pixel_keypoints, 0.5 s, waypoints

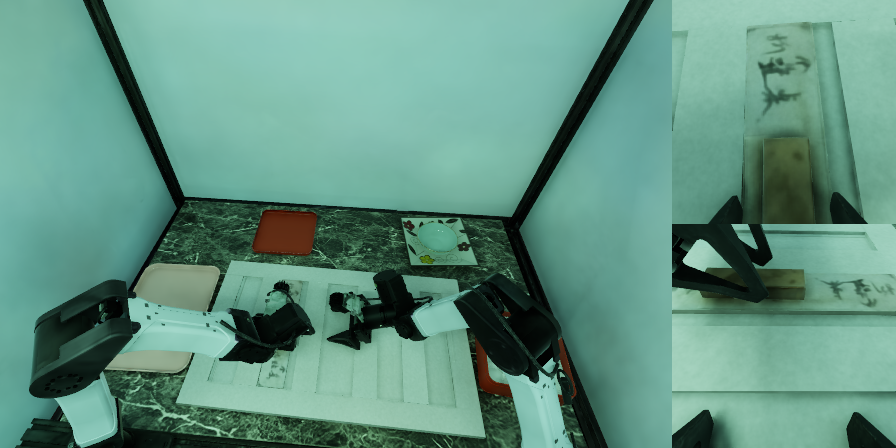R -4 251 861, -88 26 39, 9 -72 69, 80. L -135 247 840, 5 6 100, 99 11 -6, 54. Camera 817, 1 -70 -72

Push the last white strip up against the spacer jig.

R539638499493675501497625496 L434668504459652502434647503
